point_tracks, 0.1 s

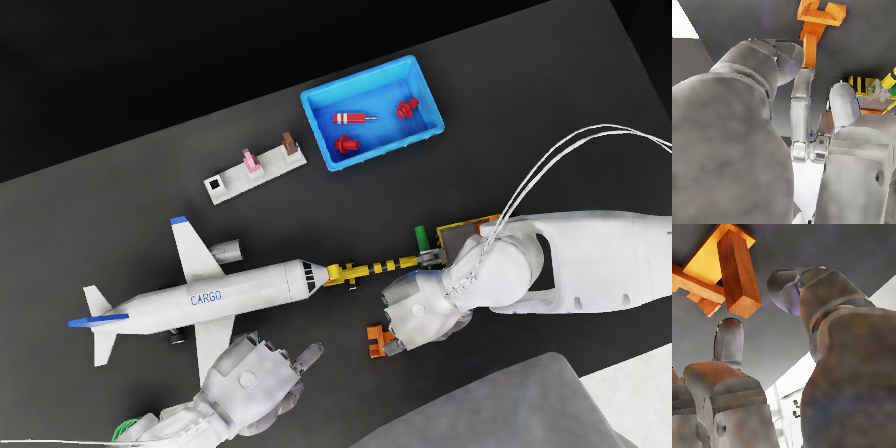R 112 163 923, 2 32 95, 99 -15 3, 27, tips -42 -81 195, -38 -115 195, -19 -80 96, 0 -82 92, 20 -87 81. L -44 195 841, 33 9 94, 38 -92 -4, 26, tips -43 83 195, -40 115 196, -17 78 100, 1 80 93, 21 83 84. Camera 998, 0 -20 -98
0: (422.5, 321.7, 0.809)
1: (397.5, 338.9, 0.922)
2: (429.3, 334.0, 0.923)
3: (-0.042, -0.081, 0.195)
4: (-0.038, -0.115, 0.195)
5: (-0.019, -0.080, 0.096)
6: (0.000, -0.082, 0.092)
7: (0.020, -0.087, 0.081)
10: (263.1, 385.2, 0.728)
11: (309.1, 355.8, 0.840)
12: (296.1, 387.4, 0.842)
13: (-0.043, 0.083, 0.195)
14: (-0.040, 0.115, 0.196)
15: (-0.017, 0.078, 0.100)
16: (0.001, 0.080, 0.093)
17: (0.021, 0.083, 0.084)

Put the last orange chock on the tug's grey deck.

0: (422.5, 321.7, 0.812)
1: (397.7, 338.7, 0.925)
2: (428.6, 334.0, 0.926)
4: (-0.038, -0.114, 0.195)
7: (0.020, -0.088, 0.081)
10: (263.2, 385.4, 0.728)
11: (309.5, 354.9, 0.840)
12: (295.5, 388.6, 0.842)
13: (-0.042, 0.084, 0.195)
14: (-0.040, 0.114, 0.195)
